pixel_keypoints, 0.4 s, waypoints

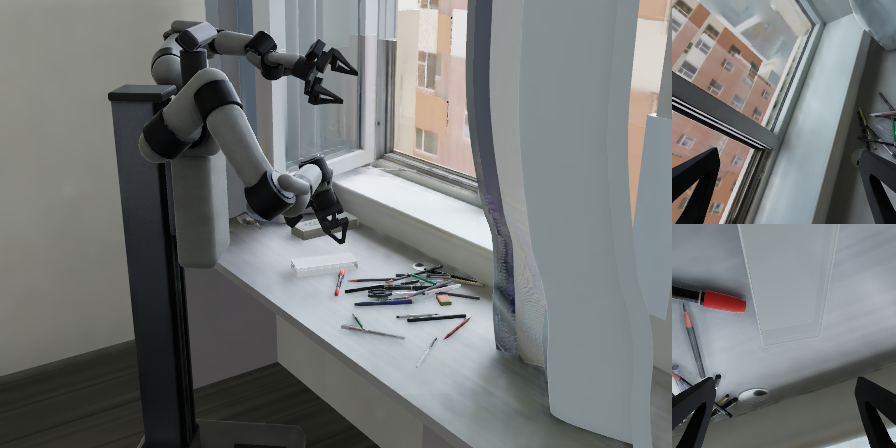R 1 17 2022, 30 77 56, -26 -50 82, 90. L 26 -339 1941, 91 40 -9, -40 82 -41, 89. Camera 822, 0 -94 -34

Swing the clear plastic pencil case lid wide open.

R459475511487538511468519507 L466267500502318501518272499
